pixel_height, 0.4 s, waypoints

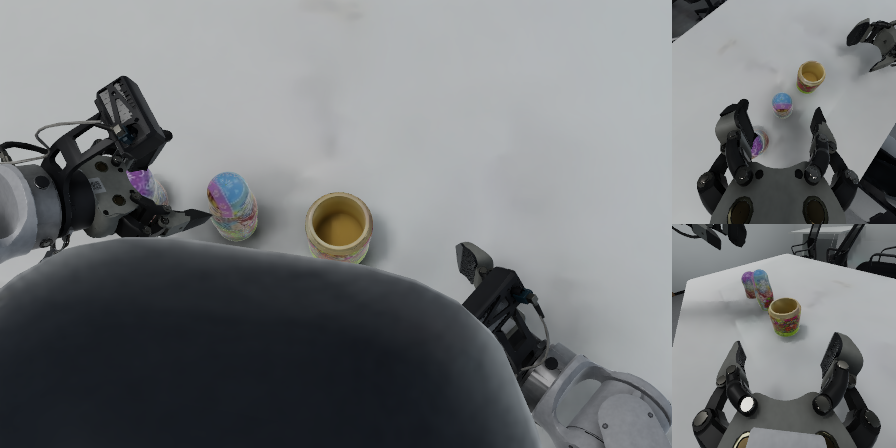R 93 892 268, -73 14 66, 68 7 73, 107. L -157 808 349, 71 57 41, 50 -1 -86, 79. Camera 985, 0 94 35, 100 0 0

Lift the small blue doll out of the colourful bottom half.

done
